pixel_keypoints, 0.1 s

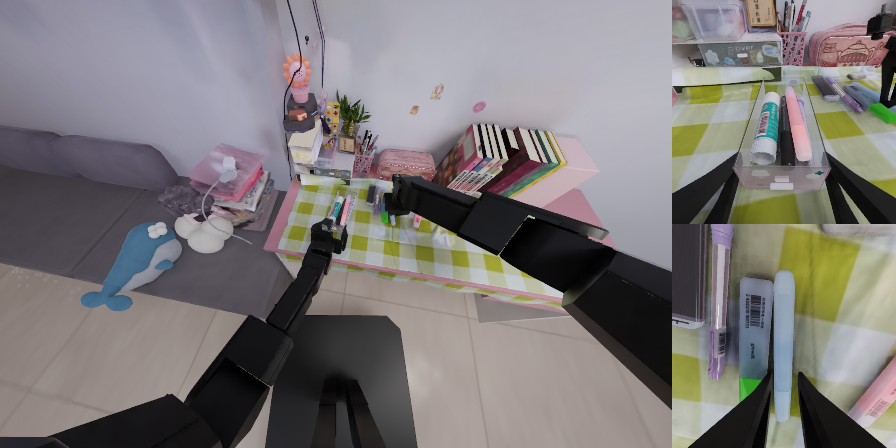R 211 -39 695, 0 41 91, 100 -1 1, 23. L -4 3 650, 30 -66 68, 95 27 -16, 71. Base. Camera 598, 0 -51 -86

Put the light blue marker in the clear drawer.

R567458502554484501559484501 L487541500509506501489497499 B500500500
